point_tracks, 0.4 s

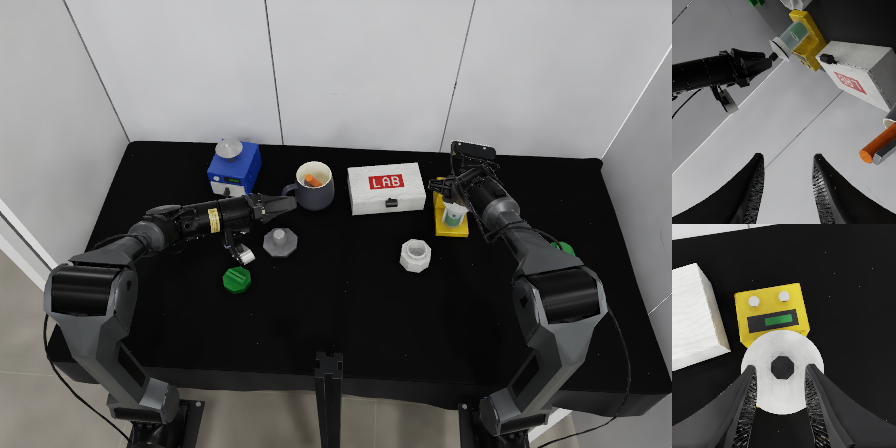R 262 -66 1058, 14 -2 99, 97 19 -13, 29. L -95 -37 974, 91 -18 37, -38 -8 92, 30. Camera 961, 0 -58 -81
0: (469.5, 189.3, 0.939)
1: (450.6, 189.9, 1.061)
2: (474.3, 194.3, 1.055)
10: (223.7, 215.7, 0.930)
11: (282.4, 204.1, 0.997)
12: (290.1, 205.2, 0.951)

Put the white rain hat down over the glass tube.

0: (470.9, 189.0, 0.915)
1: (451.1, 190.5, 1.037)
2: (475.8, 194.9, 1.030)
10: (223.7, 215.8, 0.930)
11: (282.4, 204.2, 0.997)
12: (290.2, 205.3, 0.951)
